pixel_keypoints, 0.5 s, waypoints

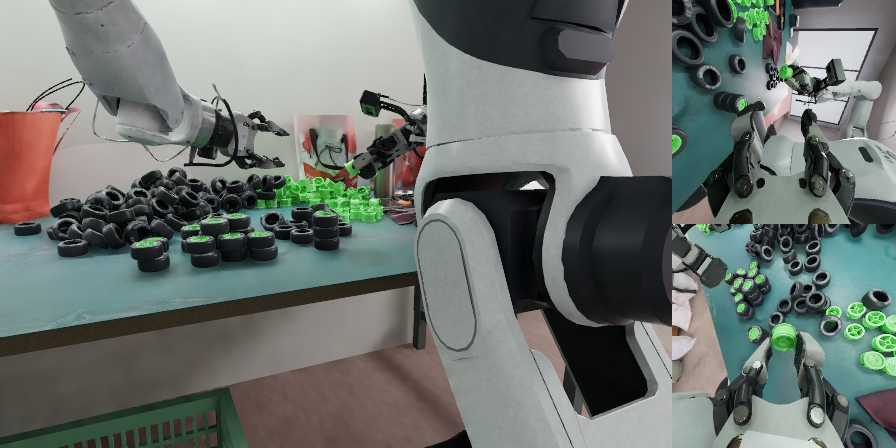R 45 -120 962, -86 50 8, 16 11 98, 31. L -106 -142 848, 73 14 67, 21 -98 -4, 46. Camera 248, 0 -97 -23

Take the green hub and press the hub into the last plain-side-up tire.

R582387519533402487527403473 L430387575488371541485417550
